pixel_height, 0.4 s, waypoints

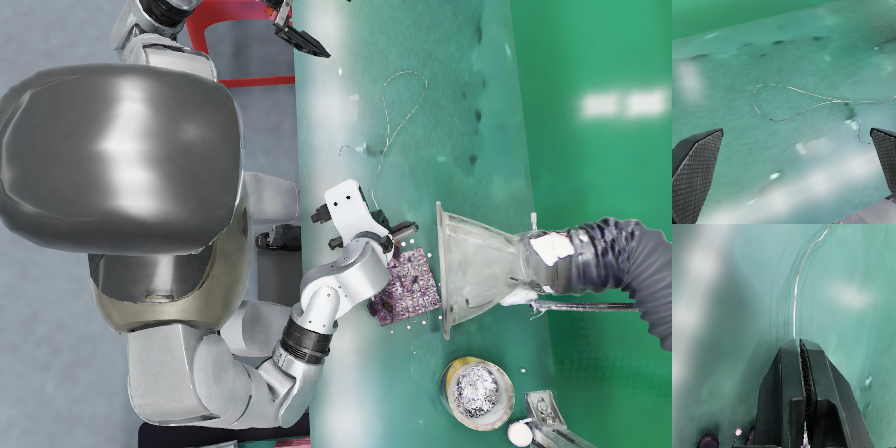R 65 716 130, 22 80 55, 82 -46 34, 1. L -1 578 361, 77 57 -28, -32 -2 -95, 82. Camera 741, 0 99 16, 100 0 0

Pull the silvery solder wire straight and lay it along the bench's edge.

R375222027507502506499 L335023164
